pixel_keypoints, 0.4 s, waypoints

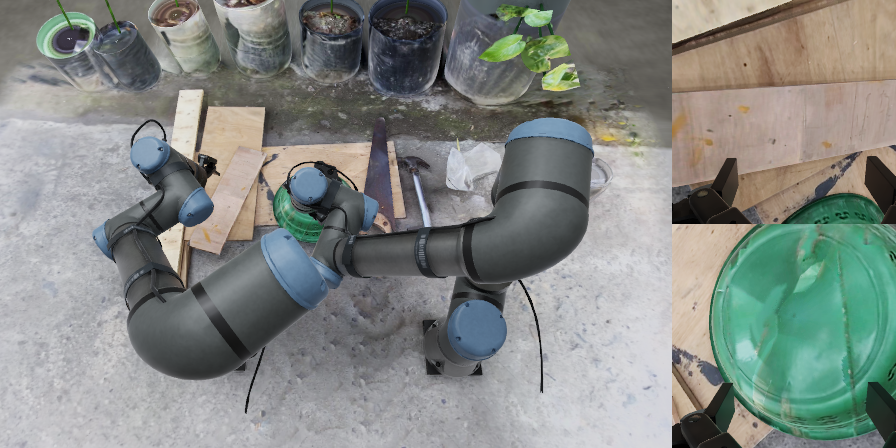R -89 -53 1113, -10 8 99, 71 70 1, 88. L -343 -94 1094, 10 15 98, 27 -95 12, 87. Camera 1071, 1 -46 -89

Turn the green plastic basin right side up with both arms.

R477473496463455495487499498 L357433500383424500372475501
